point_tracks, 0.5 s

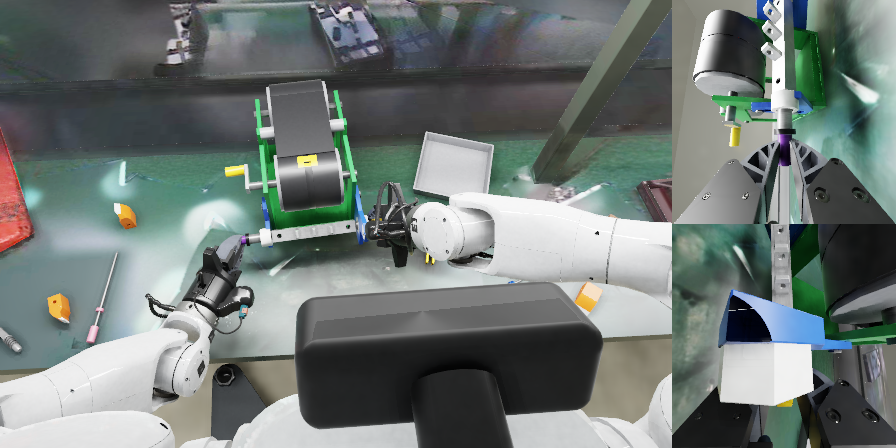R 78 -2 914, -45 -4 89, -10 -99 -10, 16. L -185 33 891, 29 -71 64, 3 67 74, 16. Camera 872, 0 -50 -87
0: (412.5, 225.7, 0.807)
1: (376.7, 232.1, 0.916)
2: (375.0, 213.8, 0.912)
10: (210.0, 292.0, 0.815)
11: (240.5, 247.1, 0.904)
12: (237.1, 234.9, 0.878)

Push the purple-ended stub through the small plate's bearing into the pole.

0: (412.4, 225.7, 0.807)
1: (376.2, 228.0, 0.915)
2: (375.3, 217.9, 0.913)
10: (212.9, 293.2, 0.818)
11: (242.0, 244.3, 0.900)
12: (240.1, 237.8, 0.885)
